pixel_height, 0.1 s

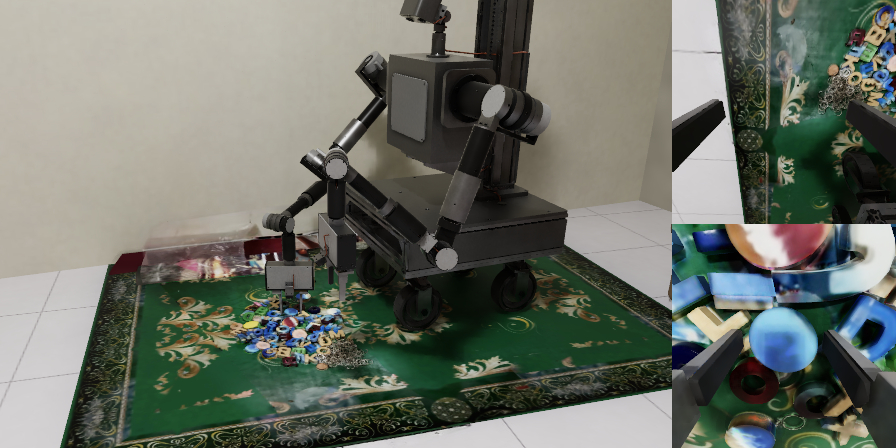R -145 924 1723, 1 100 0, -100 1 0, 53. L 1 628 1284, 0 100 2, -30 -2 95, 82. Camera 945, 0 34 94, 100 0 0

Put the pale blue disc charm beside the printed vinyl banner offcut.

R291310019500500500499 L336287318
